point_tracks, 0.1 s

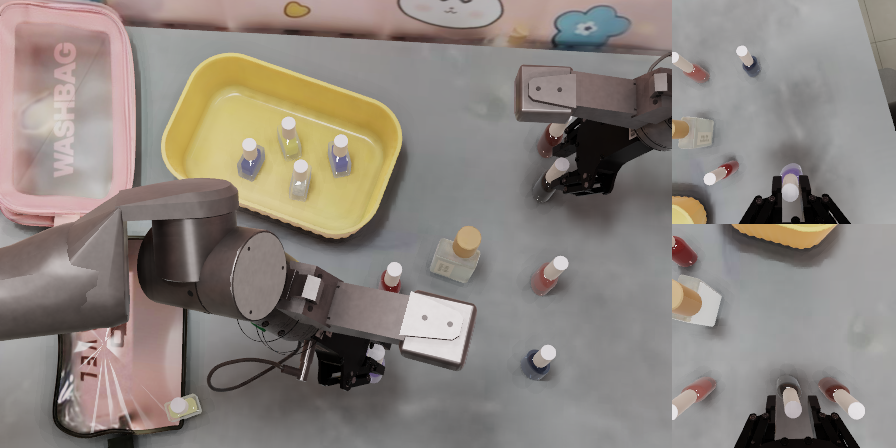R 240 -60 950, -34 24 91, 10 -95 29, 30. L 36 118 817, 45 38 81, -27 92 -28, 16. Camera 966, 0 -30 -95
0: (637.3, 128.2, 0.841)
1: (563.2, 188.8, 0.943)
2: (564.5, 144.8, 0.958)
10: (313.4, 314.9, 0.721)
11: (371.0, 373.5, 0.812)
12: (381.0, 335.6, 0.823)

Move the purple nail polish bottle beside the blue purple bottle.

0: (637.3, 128.1, 0.841)
1: (563.1, 189.1, 0.943)
2: (564.5, 144.4, 0.958)
10: (354.9, 327.2, 0.718)
11: (410.0, 378.4, 0.811)
12: (416.6, 352.5, 0.818)
